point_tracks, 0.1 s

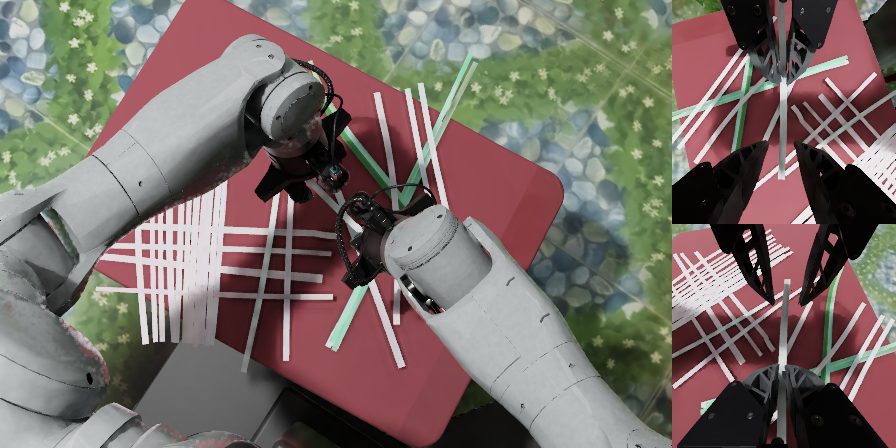R 40 15 1107, -31 -11 94, 69 -71 14, 8. L -23 -53 1107, 19 36 91, -71 69 -13, 30. Camera 1172, 0 -19 -98
0: (400.9, 247.9, 0.994)
1: (359.1, 242.7, 1.105)
2: (373.8, 227.6, 1.109)
10: (297.8, 143.3, 0.997)
11: (304.8, 197.3, 1.103)
12: (331.9, 171.4, 1.110)

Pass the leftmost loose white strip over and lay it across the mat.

0: (401.0, 247.9, 0.994)
1: (361.1, 240.6, 1.106)
2: (371.8, 229.6, 1.108)
10: (298.2, 146.5, 1.003)
11: (304.6, 199.7, 1.109)
12: (331.4, 174.2, 1.116)
